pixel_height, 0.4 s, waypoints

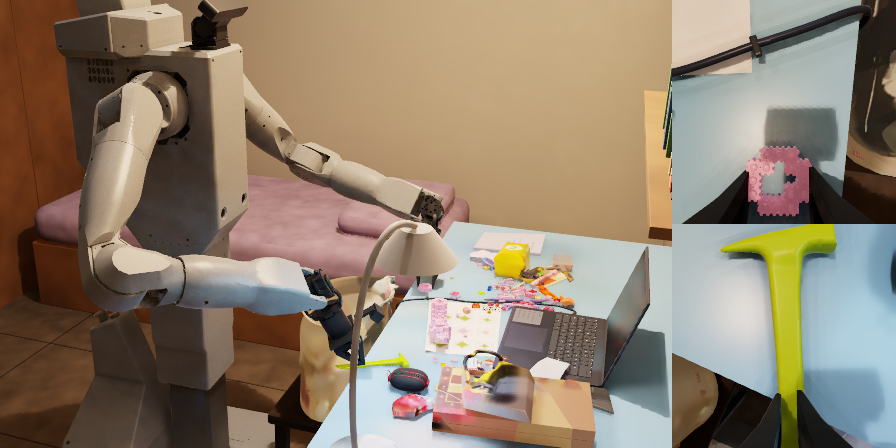R 53 893 1544, 48 88 5, 9 1 -100, 9. L 247 891 1959, -11 85 -52, -98 0 21, 35. Base. Camera 905, 0 34 94, 100 0 0

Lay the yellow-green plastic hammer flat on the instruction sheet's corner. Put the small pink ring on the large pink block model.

R358357023500500502494 L425283017500500501495 B500500500
